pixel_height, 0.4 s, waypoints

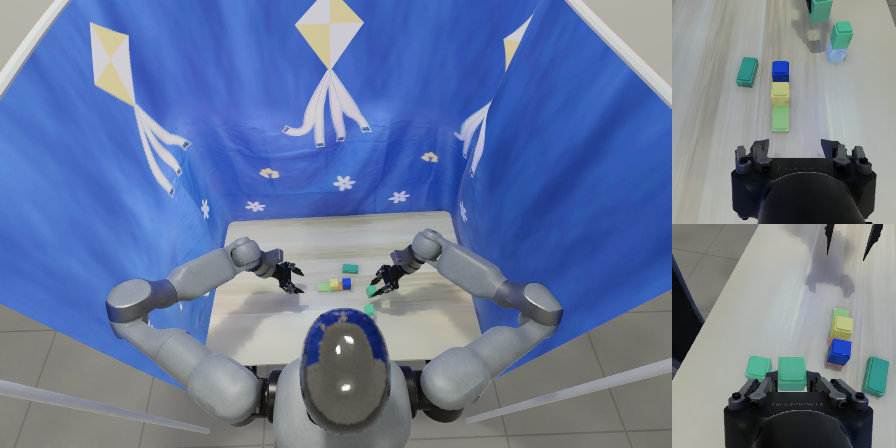R 139 1266 506, -53 83 -17, -29 1 96, 31. L -111 1277 539, 56 83 3, 6 0 -100, 65. Camera 1384, 1 85 53, 100 -1 0

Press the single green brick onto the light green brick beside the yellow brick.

R331279110501520501469 L303283107500500500501
